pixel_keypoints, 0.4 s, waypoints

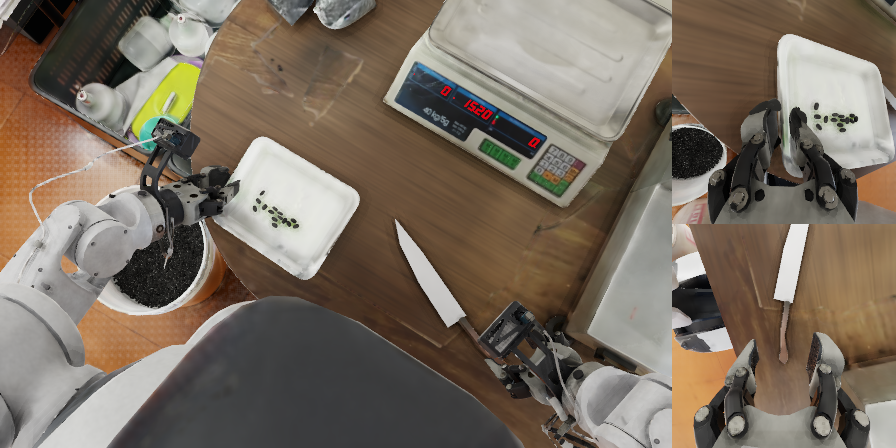R 242 175 868, -40 -18 90, 70 -69 17, 60. L -170 -62 976, 64 -33 70, 77 38 -52, 10. Camera 991, 0 -16 -99

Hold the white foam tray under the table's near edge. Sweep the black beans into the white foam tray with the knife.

R730734500649715500687652501 L333478501405451496385436506
